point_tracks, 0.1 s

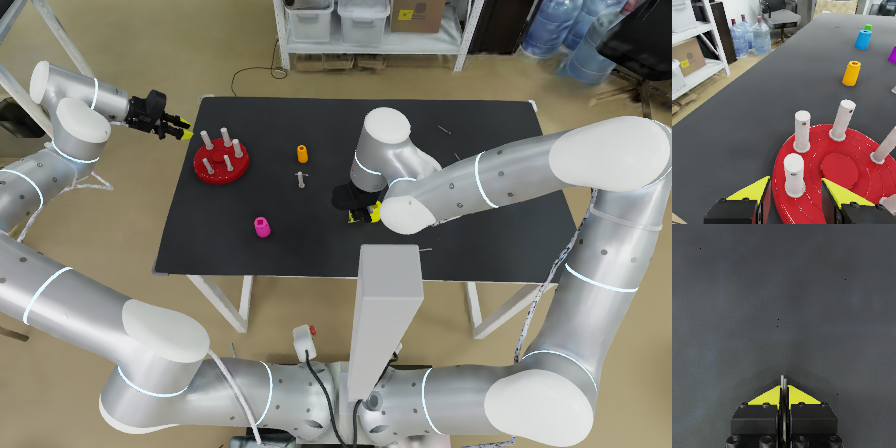R 55 -16 1113, -16 54 83, -30 -82 48, 3. L -453 -283 1158, 66 13 74, 36 80 -47, 35. Camera 969, -1 -50 -87
0: (363.8, 193.4, 1.014)
1: (356.1, 221.6, 1.108)
2: (353.6, 215.1, 1.119)
10: (145.9, 117.2, 1.069)
11: (188.3, 136.9, 1.145)
12: (185.1, 124.3, 1.171)

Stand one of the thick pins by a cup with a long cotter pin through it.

0: (363.4, 192.6, 1.009)
1: (355.6, 220.6, 1.104)
2: (353.4, 215.0, 1.113)
10: (145.9, 117.2, 1.070)
11: (188.3, 137.0, 1.145)
12: (185.1, 124.2, 1.171)
